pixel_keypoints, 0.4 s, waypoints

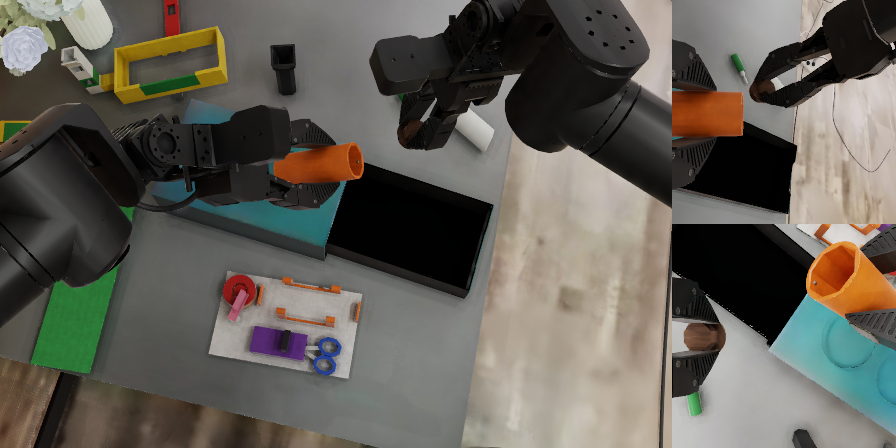R 103 -124 863, -24 32 92, -29 -92 25, 25. L -14 -70 788, 64 -6 77, 11 99 -1, 43. Camera 901, 0 -31 -95

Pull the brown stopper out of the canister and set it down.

R590314577581393573574362570 L414412500490444500486382500
